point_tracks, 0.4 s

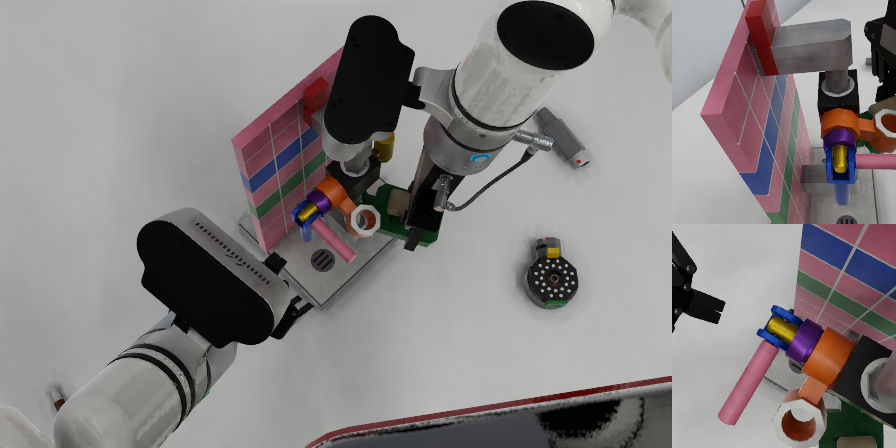R 73 -19 728, -14 32 94, 25 -90 35, 23. L -55 37 691, 30 -32 90, 79 61 -4, 0. Camera 831, 0 -36 -93
0: (453.7, 149.3, 0.616)
1: (411.5, 224.9, 0.721)
2: (421.6, 182.3, 0.736)
10: (211.2, 328.2, 0.583)
11: (281.5, 274.3, 0.690)
12: (263.1, 260.1, 0.691)

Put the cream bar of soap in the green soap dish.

0: (451.1, 151.2, 0.621)
1: (411.4, 214.4, 0.729)
2: (416.4, 194.9, 0.736)
10: (211.6, 328.6, 0.583)
11: (281.7, 274.6, 0.690)
12: (263.4, 260.4, 0.691)
